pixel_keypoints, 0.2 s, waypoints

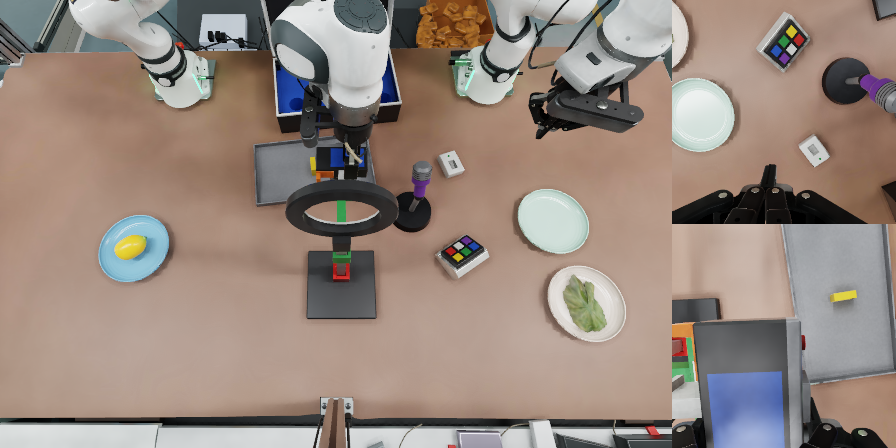R 32 -138 741, 0 37 93, 4 -93 37, 73. L 417 -187 667, 1 33 94, -95 -30 12, 0. Camera 943, -1 -33 -94

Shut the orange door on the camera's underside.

R516359518513424526514394505 L745300500700362500707364501
